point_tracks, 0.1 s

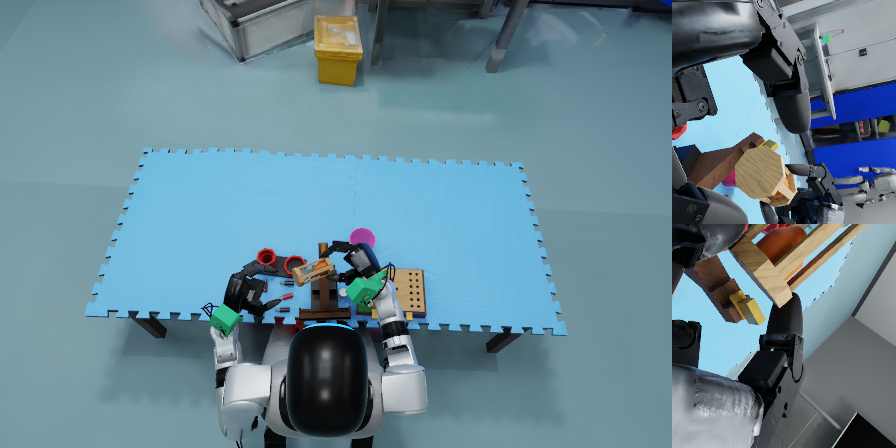R -22 104 1027, -91 20 36, -27 -95 -16, 44, tips 4 61 127, 1 113 121, -42 46 51. L -139 141 947, 99 -11 -3, 11 99 -5, 58, tips -9 -53 130, -10 -120 126, -46 -48 60. Camera 1105, 2 -52 -85
0: (372.7, 257.7, 0.983)
1: (330.7, 277.8, 1.032)
2: (323.6, 253.9, 1.022)
3: (0.004, 0.061, 0.127)
4: (0.001, 0.113, 0.121)
5: (-0.042, 0.046, 0.051)
10: (223.5, 291.3, 0.950)
11: (276.9, 302.9, 0.945)
12: (273.4, 268.8, 0.949)
13: (-0.009, -0.053, 0.130)
14: (-0.010, -0.120, 0.126)
15: (-0.046, -0.048, 0.060)

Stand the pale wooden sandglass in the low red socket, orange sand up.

0: (364.5, 257.0, 0.966)
1: (324.2, 269.2, 1.029)
2: (321.1, 262.1, 1.025)
10: (211.4, 299.9, 0.928)
11: (266.7, 311.4, 0.926)
12: (261.9, 273.9, 0.930)
13: (-0.008, -0.054, 0.130)
14: (-0.010, -0.119, 0.126)
